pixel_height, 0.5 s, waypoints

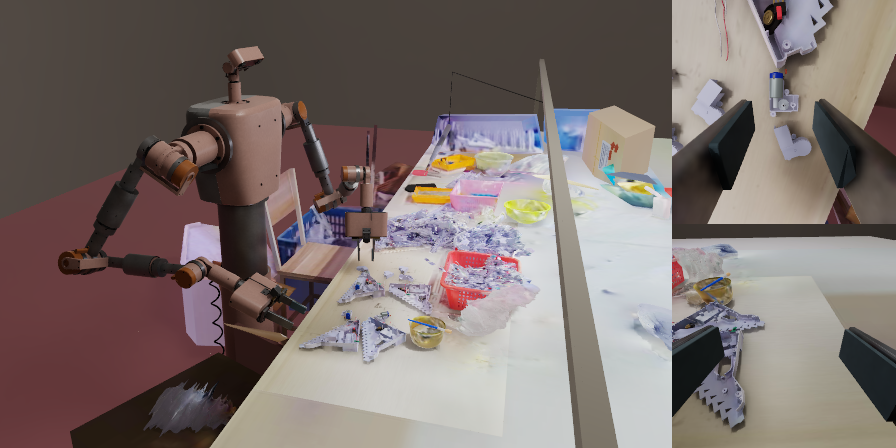R -107 763 1388, 88 35 -32, -35 1 -94, 78. L 104 827 1927, 0 97 -24, -100 0 2, 39. Camera 895, 0 34 94, 100 0 0

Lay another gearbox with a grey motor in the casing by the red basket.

R295317131500500500500 L365271021499503500504
